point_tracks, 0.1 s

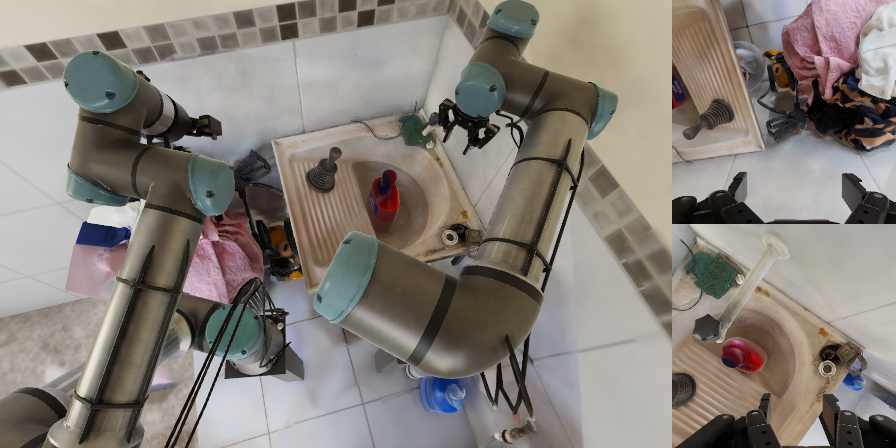R 293 -195 831, 1 45 89, 75 59 -31, 52. L -308 -190 741, -2 -3 100, -100 6 -2, 87. Camera 991, -1 -46 -89
0: (474.1, 106.2, 0.724)
1: (444.3, 136.1, 0.842)
2: (469.9, 151.5, 0.820)
10: (168.0, 121.5, 0.621)
11: (168.8, 137.8, 0.740)
12: (218.8, 134.9, 0.742)

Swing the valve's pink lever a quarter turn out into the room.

0: (490.7, 152.6, 0.693)
1: (465.2, 175.4, 0.813)
2: (479.6, 195.2, 0.787)
